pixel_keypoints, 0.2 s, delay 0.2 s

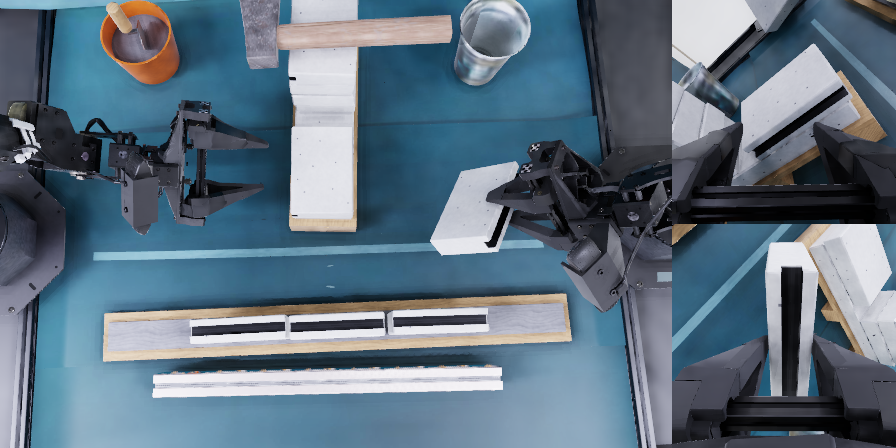R 198 -19 698, -69 6 72, -58 -64 -51, 30. L -101 -73 751, 98 6 20, -15 88 46, 53. Camera 847, 0 -20 -98

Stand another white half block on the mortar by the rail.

R797528464710545486695509505 L326418544419454545420388519
